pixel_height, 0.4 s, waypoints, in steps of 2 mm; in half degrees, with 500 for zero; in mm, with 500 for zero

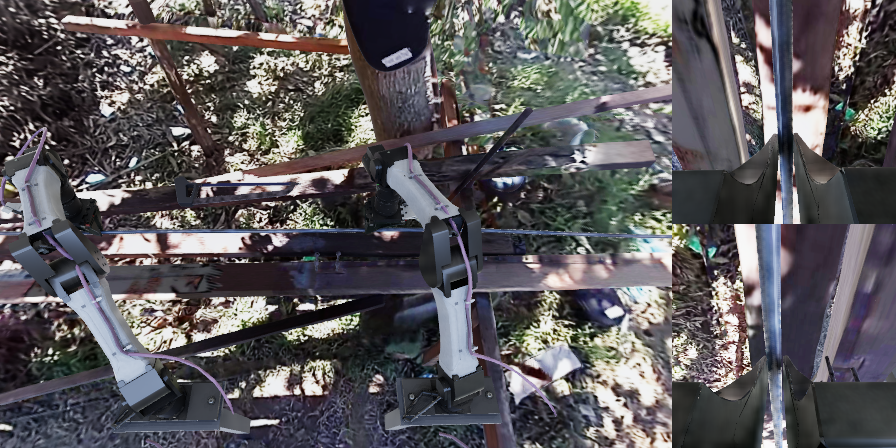R 115 814 504, 6 100 -6, 3 -6 -100, 11. L -607 816 485, -21 98 -4, -3 4 100, 11. Camera 1648, 2 84 54, 100 -3 0

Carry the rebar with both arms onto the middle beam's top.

R372221428506503504489 L090219434510498507489
